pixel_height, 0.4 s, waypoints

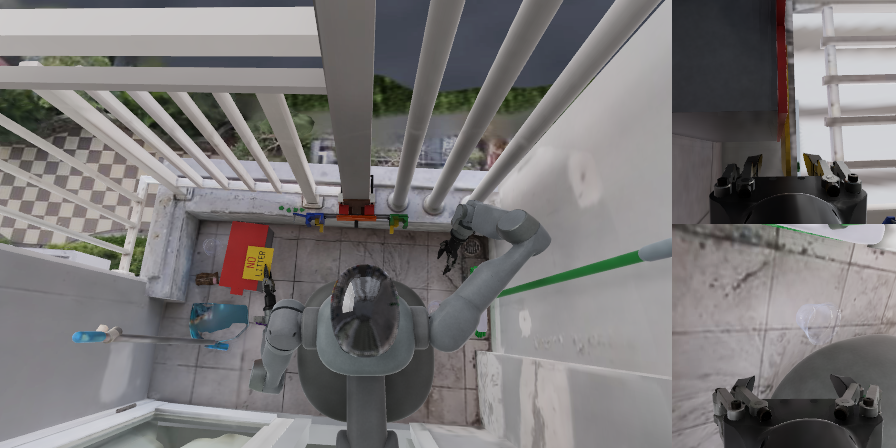R 333 1628 263, -27 81 -52, 11 -51 -85, 84. L -422 1703 275, -14 -1 99, 0 -100 -1, 46. Camera 1834, -6 96 27, 100 7 0

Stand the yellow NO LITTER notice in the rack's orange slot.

R441266206500500500499 L267265131500501500495
